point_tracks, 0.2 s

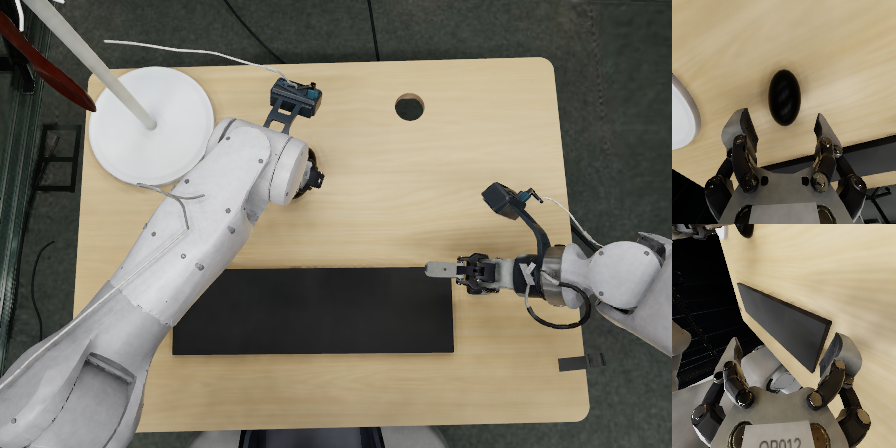R 159 70 798, -78 2 63, 63 13 77, 111. L -65 -82 857, 10 -5 99, 95 31 -8, 82. Camera 873, -1 -19 -98
0: (526.9, 275.7, 0.722)
1: (422.2, 268.9, 0.747)
2: (465.0, 274.9, 0.848)
10: (278.7, 167.4, 0.738)
11: (325.2, 181.3, 0.853)
12: (263.8, 161.6, 0.861)

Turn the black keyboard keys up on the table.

0: (527.1, 275.6, 0.722)
1: (422.5, 268.9, 0.748)
2: (465.0, 274.9, 0.848)
10: (252.3, 180.9, 0.713)
11: (317.4, 190.0, 0.823)
12: (236.4, 169.4, 0.840)
